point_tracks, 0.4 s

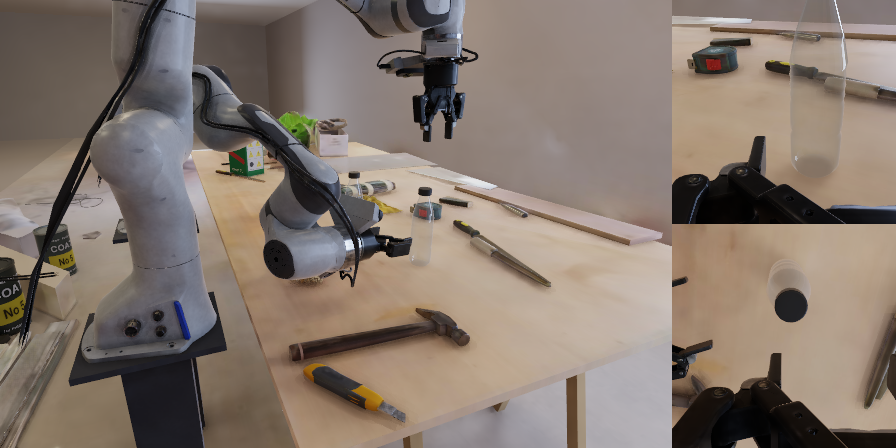R 239 -203 946, 4 94 33, 86 -20 47, 65. L 135 28 931, 68 -10 72, 72 26 -64, 88. Camera 450, 0 -94 -34
0: (440.2, 83.2, 0.907)
1: (424.2, 139.2, 0.926)
2: (451.0, 135.6, 0.966)
10: (361.5, 242.7, 0.844)
11: (414.3, 242.9, 0.896)
12: (376.4, 229.7, 0.966)

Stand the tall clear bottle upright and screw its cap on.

0: (437.6, 83.9, 0.906)
1: (419.2, 139.3, 0.926)
2: (445.9, 136.9, 0.967)
10: (360.7, 238.0, 0.843)
11: (414.1, 237.5, 0.894)
12: (376.2, 225.8, 0.964)
